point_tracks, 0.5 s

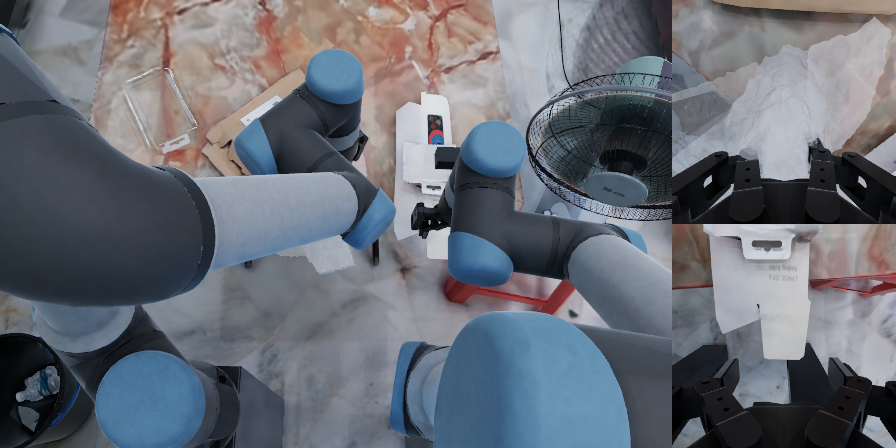R 195 15 922, 0 38 93, 100 3 -1, 78. L -3 -83 960, -1 38 92, 75 -61 26, 32. Camera 960, 0 -37 -93
0: (464.8, 204.2, 0.810)
1: (420.9, 231.9, 0.922)
2: (477.9, 233.6, 0.921)
10: (334.6, 142.5, 0.850)
11: (345.0, 169.0, 0.967)
12: (323.1, 186.1, 0.954)

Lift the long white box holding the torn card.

0: (464.1, 205.7, 0.813)
1: (420.3, 233.3, 0.925)
2: (477.3, 235.1, 0.924)
10: (334.3, 138.0, 0.841)
11: (338.4, 170.3, 0.954)
12: (329.9, 176.9, 0.949)
